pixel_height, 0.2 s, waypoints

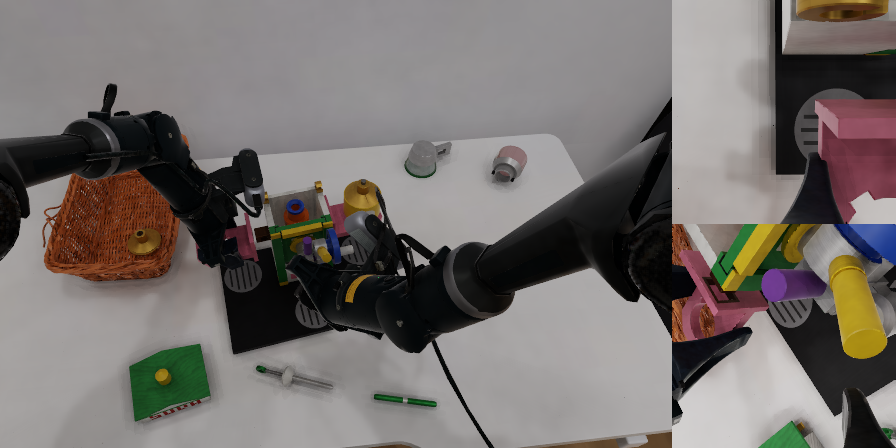R -31 552 302, -49 74 46, 71 65 -29, 20. L -155 589 408, 26 96 8, 25 1 -97, 56. Camera 695, 0 80 60, 100 0 0

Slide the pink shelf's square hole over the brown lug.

R312295143500499499499 L235243105500499501459
